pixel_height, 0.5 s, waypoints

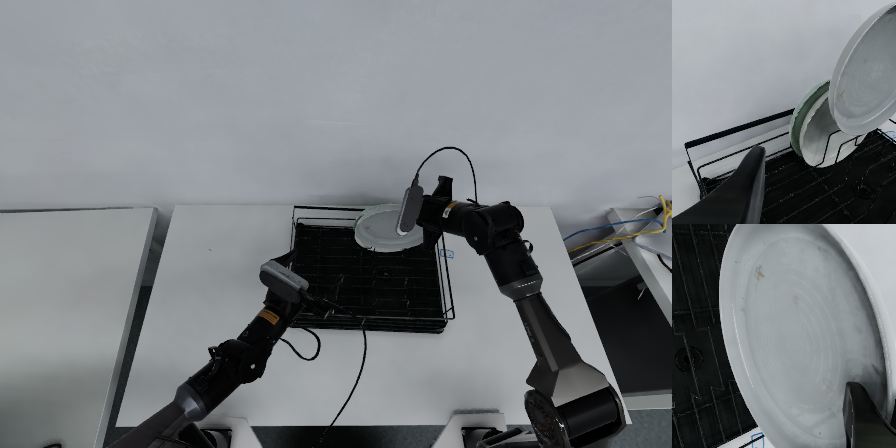R 181 603 381, -24 77 60, 23 -55 80, 10. L -29 635 262, 51 24 83, 85 0 -53, 102. Camera 909, 1 87 50, 100 -2 0

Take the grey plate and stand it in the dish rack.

R419210302499501498490 L317269278500502499501
